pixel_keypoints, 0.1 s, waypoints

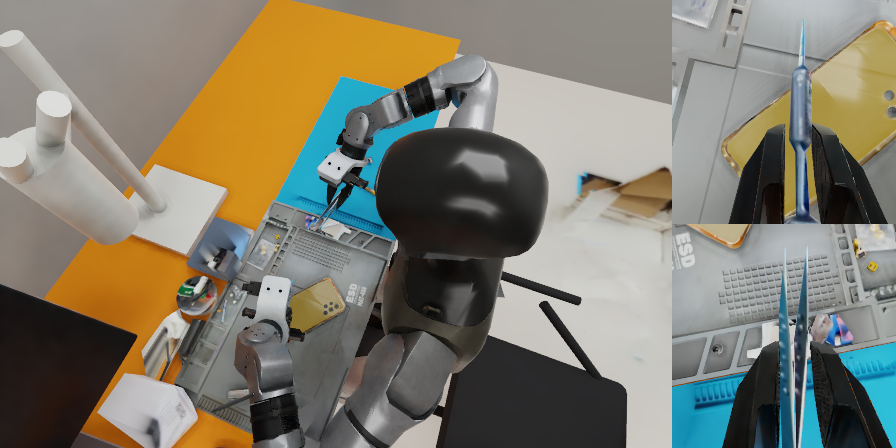R -2 -44 750, -32 82 47, -84 -48 26, 15. L -98 162 696, 9 -11 99, 99 14 -8, 13. Camera 746, -1 -45 -89

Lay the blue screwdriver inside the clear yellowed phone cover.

R519387500505473501493463499 L415633517455620500445607508
